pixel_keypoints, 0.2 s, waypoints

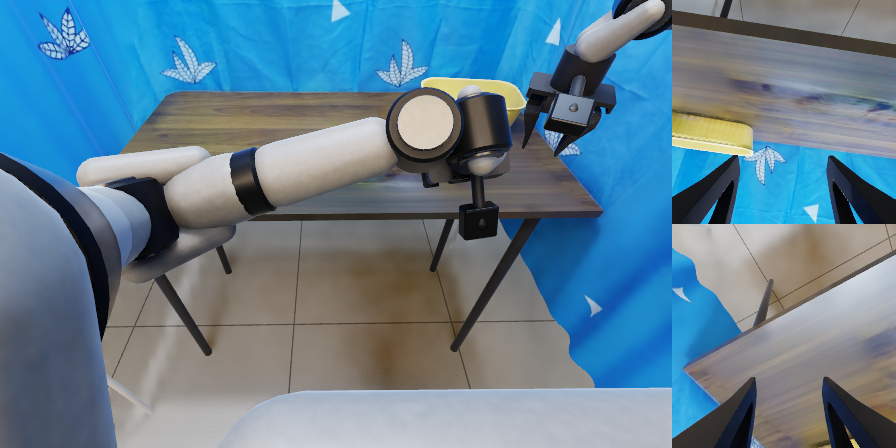R 320 -124 514, 0 69 72, -88 -34 33, 43. L 165 -86 506, 1 4 100, -99 15 0, 56. Base. Camera 429, 0 -70 -72

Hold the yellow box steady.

R746261500725388501685375499 L639383500582421500632410500 B510503497
